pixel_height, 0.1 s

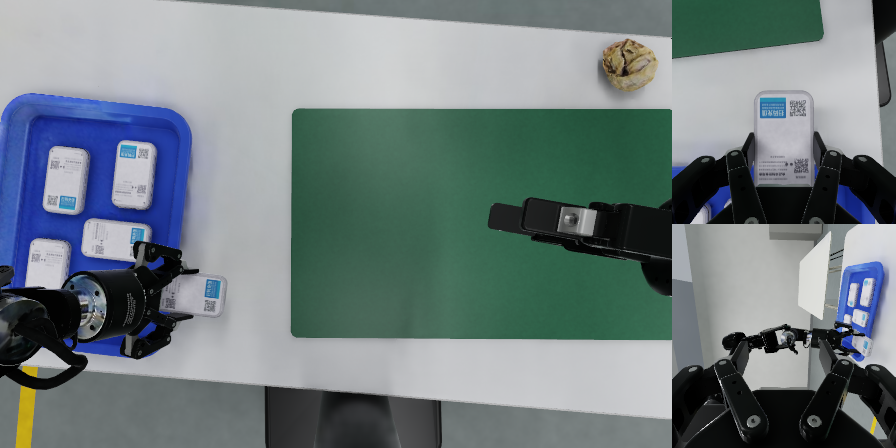R 125 328 11, -98 7 18, 7 100 0, 76. L -213 616 -89, 34 94 -5, -13 0 -99, 60. Camera 695, -1 100 1, 100 1 0

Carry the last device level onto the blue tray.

R509215367500500500499 L149296085500499500489
